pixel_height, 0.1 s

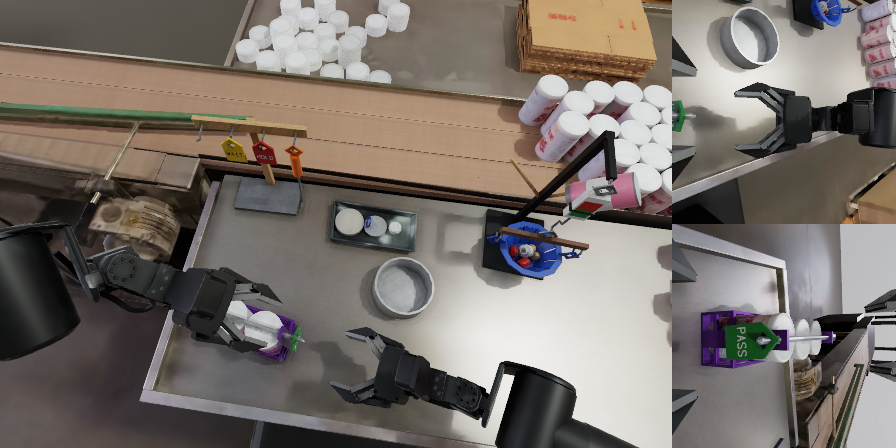R 10 684 64, -88 36 29, 31 -1 95, 78. L -105 553 103, 71 69 -16, -29 8 -95, 53. Camera 785, 0 90 43, 100 0 0

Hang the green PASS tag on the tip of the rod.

done
